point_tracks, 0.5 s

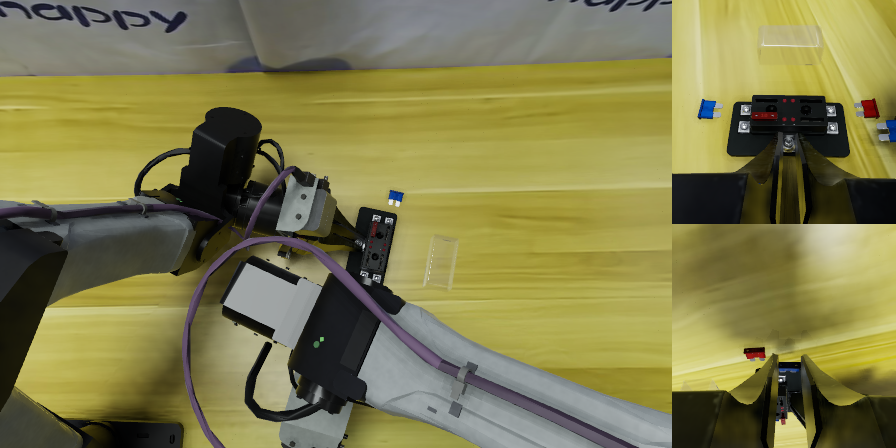R 12 113 560, -3 31 95, -97 -26 5, 18. L 24 21 593, 95 26 14, -23 95 -23, 10. Camera 605, -2 -23 -97
0: (352.7, 303.4, 0.447)
1: (361.8, 323.3, 0.559)
2: (331.0, 314.8, 0.561)
10: (261.6, 215.2, 0.576)
11: (352.5, 252.0, 0.589)
12: (357.7, 229.2, 0.596)

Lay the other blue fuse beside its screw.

0: (350.6, 306.9, 0.454)
1: (357.8, 319.1, 0.569)
2: (341.6, 315.1, 0.570)
10: (258.7, 219.2, 0.582)
11: (349.5, 250.0, 0.602)
12: (352.4, 235.0, 0.607)
